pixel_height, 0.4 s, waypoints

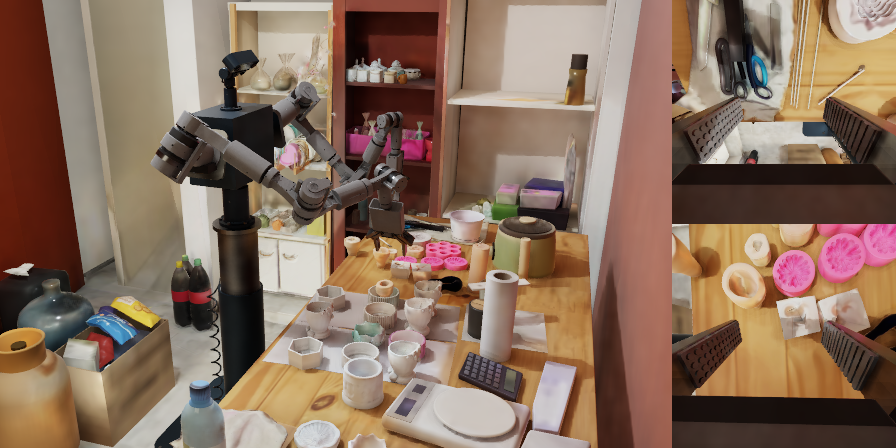R 175 760 1834, 14 91 40, 92 3 -39, 80. L 214 738 2242, -1 100 3, -35 2 -94, 81. Camera 851, 0 34 94, 100 0 0

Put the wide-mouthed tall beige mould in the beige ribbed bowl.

R381239098486481503501 L393204113
